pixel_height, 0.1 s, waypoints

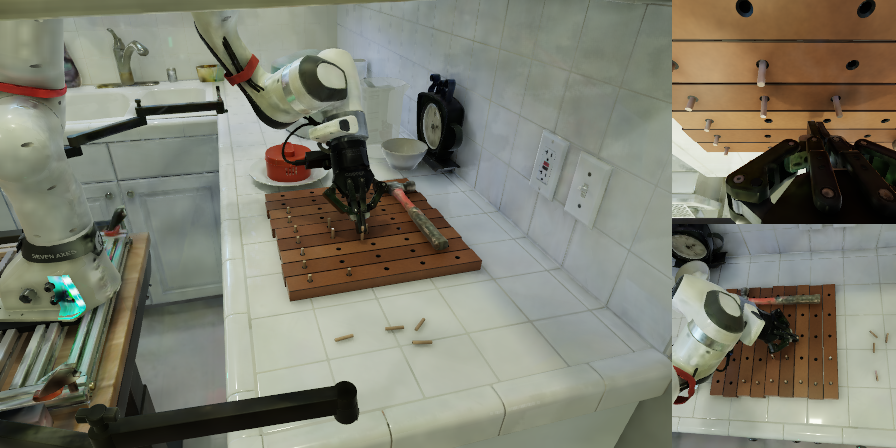R 48 448 729, 15 81 -57, 97 0 25, 4. Camera 500, 0 52 86, 100 0 0

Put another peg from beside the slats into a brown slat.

R362225059497501499496
